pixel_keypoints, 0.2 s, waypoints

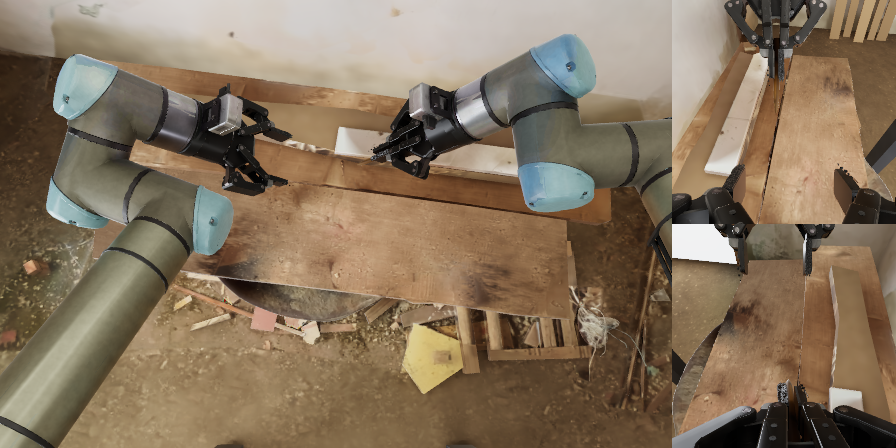R 75 -113 803, -63 21 74, 0 -96 27, 8. L -84 -101 790, 71 19 68, 0 96 -26, 73. Camera 973, 0 -26 -97

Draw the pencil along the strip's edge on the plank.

R610353495551401497551384495 L382369498446443499448366497
